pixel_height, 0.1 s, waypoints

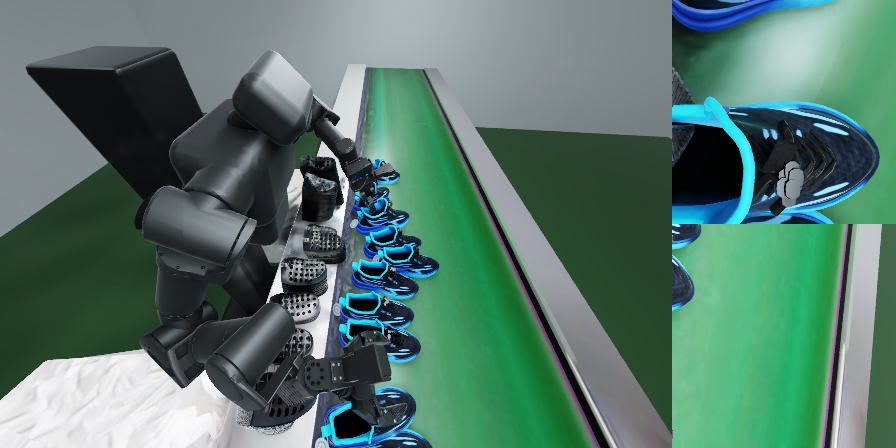R 138 573 66, 80 59 13, 13 4 -99, 108. L 155 677 678, 32 94 11, 34 0 -94, 13. Camera 782, 0 75 66, 100 0 0

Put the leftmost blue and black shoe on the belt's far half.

L378200145501501497487
